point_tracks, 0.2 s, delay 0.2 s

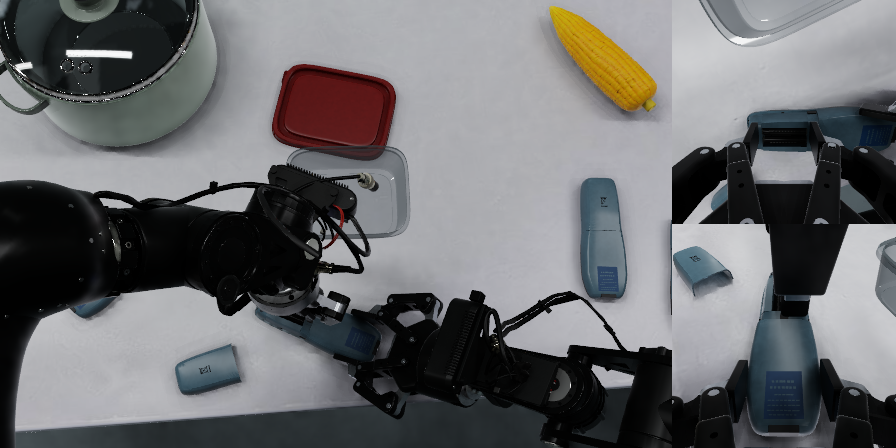R 19 132 859, -76 -12 64, 38 -88 28, 53. L -54 92 859, 0 30 95, 92 37 -12, 52. Camera 877, -1 -31 -95
0: (439.1, 362.4, 0.782)
1: (340.3, 366.4, 0.848)
2: (363.6, 308.9, 0.869)
10: (282.7, 279.1, 0.744)
11: (318.2, 314.7, 0.854)
12: (262.1, 291.4, 0.863)

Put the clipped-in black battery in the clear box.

0: (439.0, 362.4, 0.782)
1: (346.8, 350.3, 0.854)
2: (357.2, 324.6, 0.863)
10: (281.6, 279.7, 0.747)
11: (317.3, 315.2, 0.857)
12: (261.5, 292.0, 0.865)
